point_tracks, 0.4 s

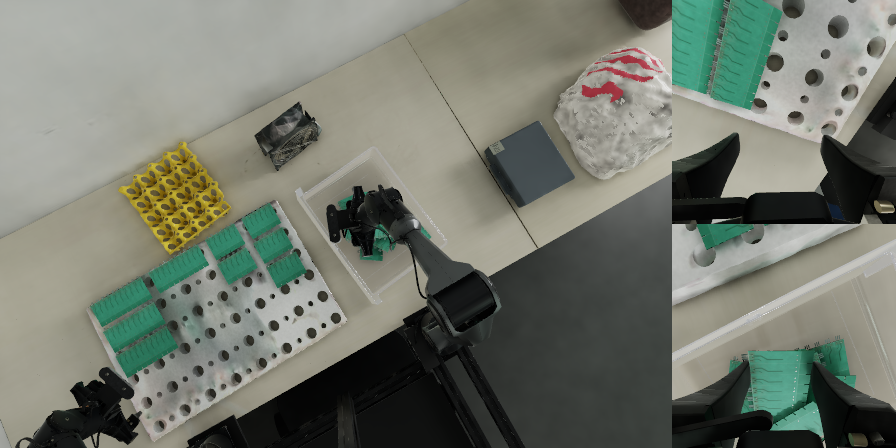R 44 8 1039, -22 21 95, -13 -97 19, 59. L -472 394 931, 0 17 99, 78 62 -11, 82. Camera 1111, 0 -15 -99
0: (368.1, 216.2, 0.925)
1: (356.2, 243.3, 1.032)
2: (351.6, 211.8, 1.047)
10: (90.1, 419.0, 0.813)
11: (138.3, 418.8, 0.926)
12: (104.9, 388.0, 0.937)

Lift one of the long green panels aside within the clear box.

0: (361.7, 218.8, 0.921)
1: (350.3, 243.7, 1.029)
2: (346.3, 216.3, 1.042)
10: (90.1, 418.9, 0.813)
11: (138.2, 418.8, 0.926)
12: (104.9, 387.9, 0.937)
